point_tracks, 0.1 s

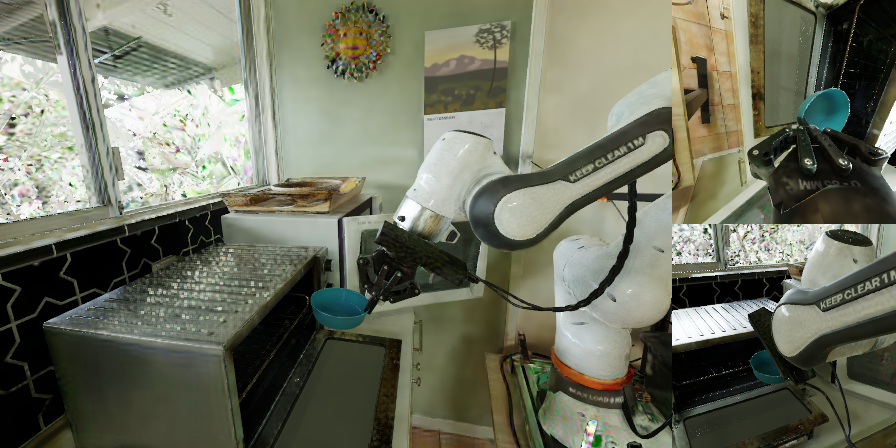R 65 155 591, -42 86 30, -88 -46 8, 3. Camera 476, -4 -97 -22
0: (400.8, 253.5, 0.556)
1: (375.7, 308.9, 0.590)
2: (364.8, 303.0, 0.592)

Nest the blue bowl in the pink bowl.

0: (403.5, 225.0, 0.568)
1: (377.7, 280.8, 0.601)
2: (368.4, 275.9, 0.603)
